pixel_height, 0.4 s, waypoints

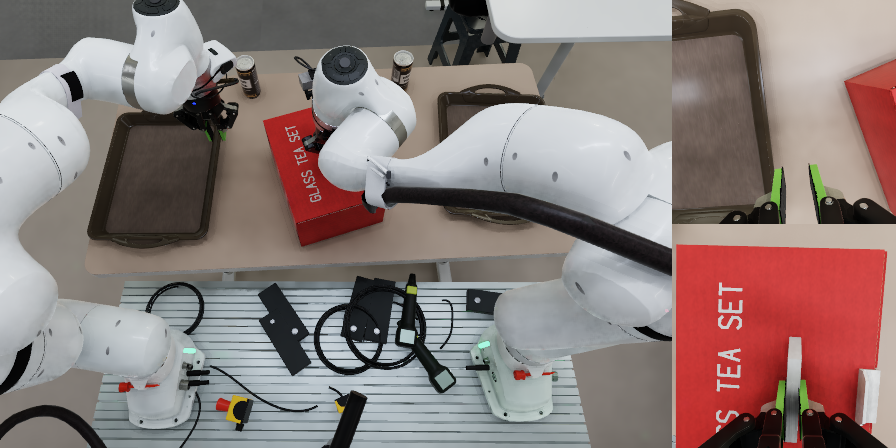R -24 802 556, -9 97 23, 93 -1 38, 13. L -281 783 587, 0 100 0, 100 0 3, 25. Camera 959, -1 91 42, 100 1 0

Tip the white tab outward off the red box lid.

R329146162501465502487 L216134176500500500501
